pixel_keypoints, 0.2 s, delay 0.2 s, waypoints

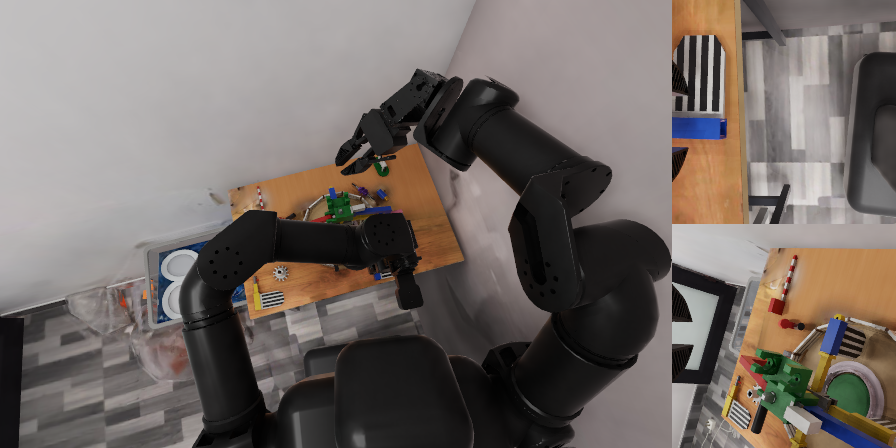R 19 -125 678, -61 41 68, 47 88 -11, 14. L 122 120 862, -7 33 94, -97 19 -13, 33. Camera 908, -1 -31 -95

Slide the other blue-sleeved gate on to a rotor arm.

R548363499504402500513426499 L550557533531575527551568529
